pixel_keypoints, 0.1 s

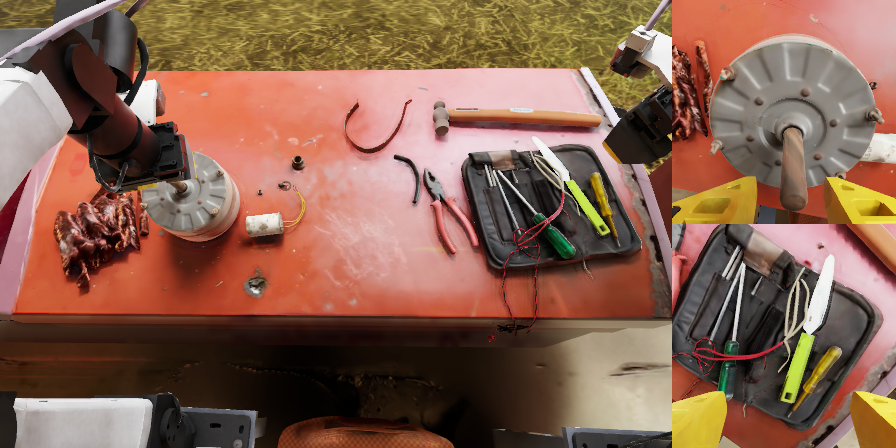R 377 -117 515, -17 21 96, 78 -56 26, 63. L -227 -64 535, -2 21 98, 98 -21 7, 33. Camera 613, -2 -42 -91

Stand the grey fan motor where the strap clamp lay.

R879288500771391499811340501 L297381556355431542321440544
